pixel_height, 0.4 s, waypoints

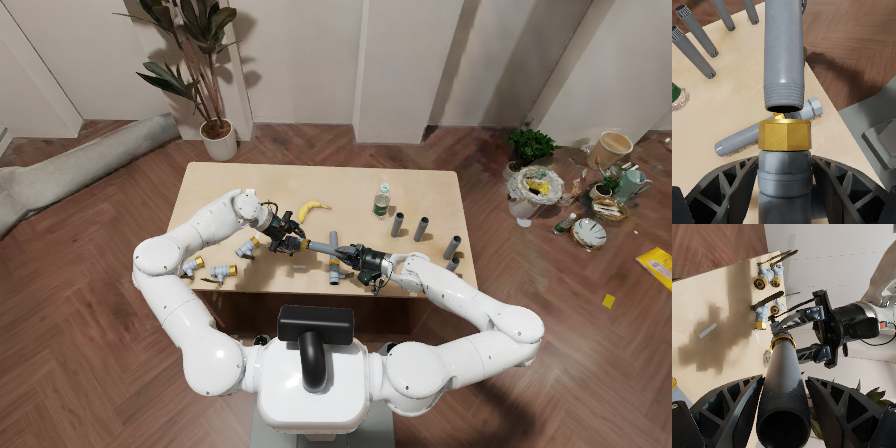R 35 1060 564, -88 30 38, -28 -95 12, 33. L -99 1110 625, 66 75 -9, -34 19 -92, 40. Camera 1273, 2 84 54, 100 -2 0

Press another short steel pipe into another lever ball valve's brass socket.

R338252210500500500484 L300243163500499501482
